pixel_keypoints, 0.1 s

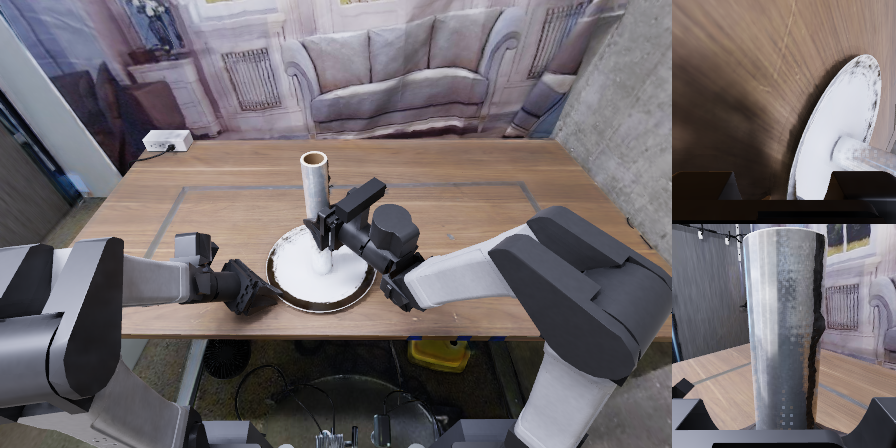R -41 -12 641, -71 -54 45, 70 -52 49, 42. L -131 159 678, 52 15 84, 48 -86 -15, 24. Camera 618, -1 -69 -72

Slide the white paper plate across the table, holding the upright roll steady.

R523553529478509550485501517 L399615516445599517438620515
